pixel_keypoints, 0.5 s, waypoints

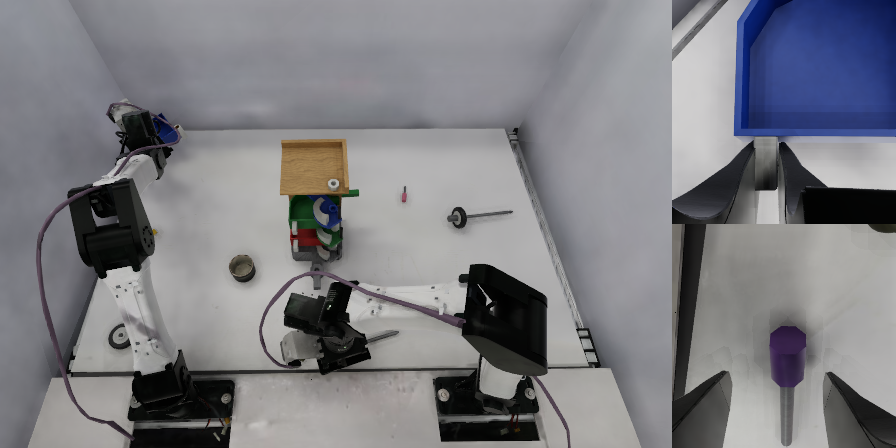R 38 259 812, -2 55 83, -30 -80 53, 45. L -486 -196 1025, -47 -37 80, 78 -61 17, 10. Camera 852, 1 -53 -85

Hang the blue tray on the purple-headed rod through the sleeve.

R518657518518708515508660517 L325408503324389502317396504
